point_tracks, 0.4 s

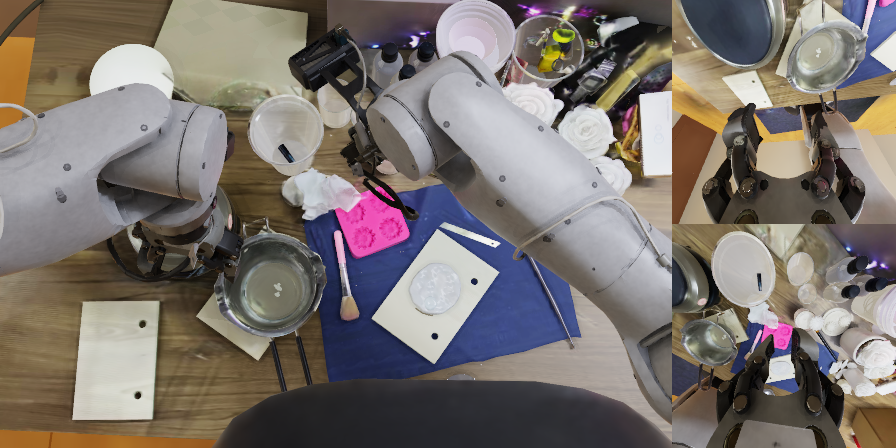R 37 -99 889, -21 -2 98, 80 -59 16, 23. L -150 45 834, -3 44 90, 98 18 -6, 71. Camera 992, 0 -25 -97
0: (397.3, 129.6, 0.772)
1: (353.1, 150.2, 0.886)
2: (382.4, 129.2, 0.893)
10: (182.1, 215.9, 0.727)
11: (239.2, 272.7, 0.832)
12: (158.8, 257.2, 0.837)

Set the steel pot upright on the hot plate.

0: (506.1, 156.5, 0.761)
1: (447.6, 173.8, 0.875)
2: (477.1, 152.4, 0.881)
10: (255.0, 306.8, 0.724)
11: (307.8, 324.7, 0.839)
12: (225.9, 331.5, 0.838)
